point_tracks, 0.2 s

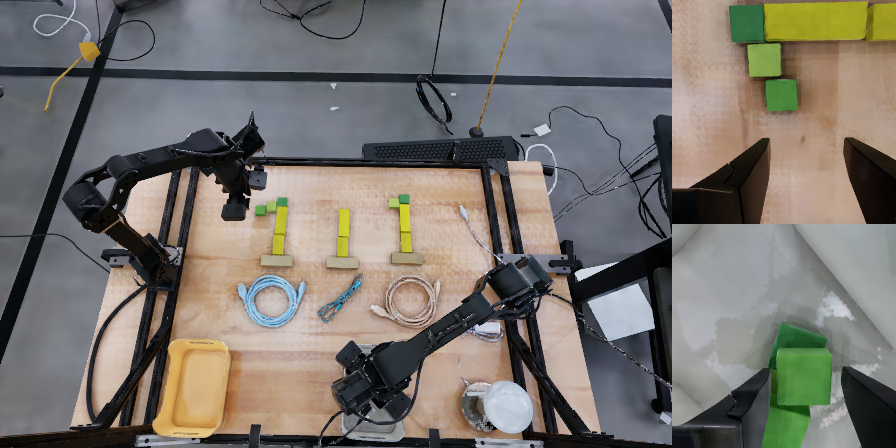R 72 370 941, -11 49 86, -73 -63 26, 37. L -233 -61 1063, 13 42 90, -1 91 -42, 37. Camera 1043, 1 -41 -91
0: (377.7, 375.2, 0.837)
1: (376.4, 393.0, 0.933)
2: (358.1, 375.0, 0.948)
10: (230.3, 176.4, 0.955)
11: (245.8, 210.2, 1.051)
12: (248.1, 191.1, 1.075)

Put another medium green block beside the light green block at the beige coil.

0: (377.6, 375.6, 0.838)
1: (372.6, 389.6, 0.937)
2: (361.8, 379.1, 0.946)
10: (230.3, 176.4, 0.955)
11: (245.7, 210.1, 1.051)
12: (248.1, 191.1, 1.075)
